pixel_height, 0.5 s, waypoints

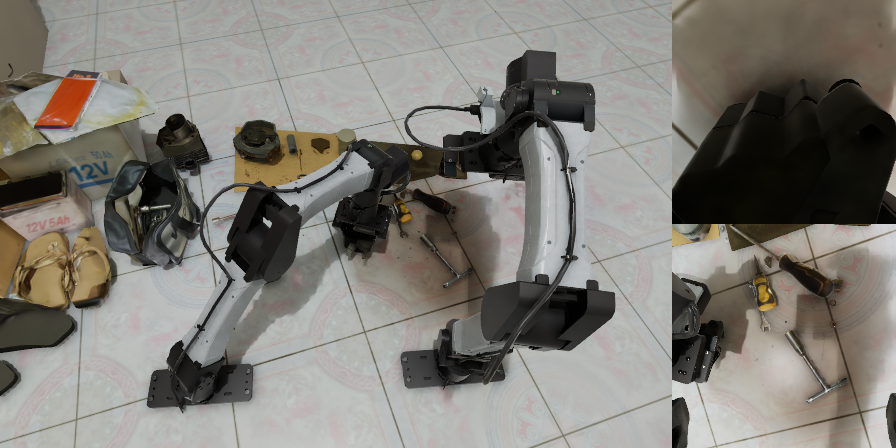R 236 541 456, -12 92 38, 99 13 2, 98. L 50 781 466, -3 100 -4, 96 2 -27, 72. Camera 835, -1 84 54, 100 1 0

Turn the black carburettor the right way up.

R431181247463527569500 L346217110538522450458
